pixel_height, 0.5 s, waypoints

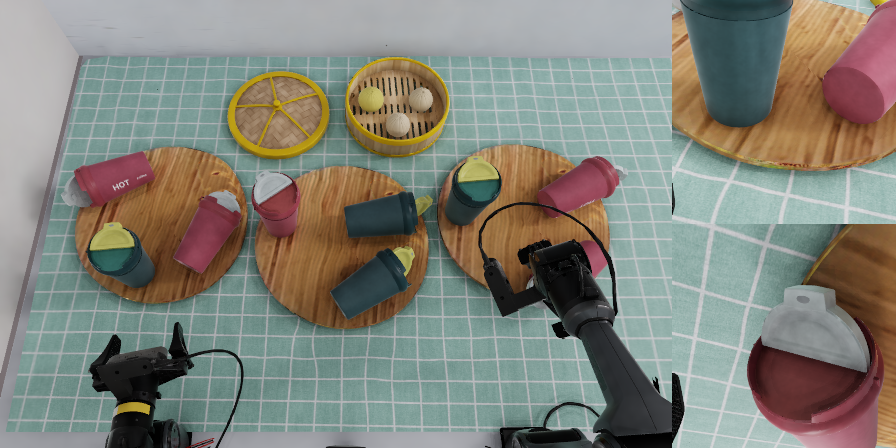R 351 854 235, 27 96 12, -31 -3 95, 100. L -327 865 164, -14 40 91, 98 -7 18, 100. Camera 969, -1 92 39, 100 1 0

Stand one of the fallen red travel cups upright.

R561262119468460480500
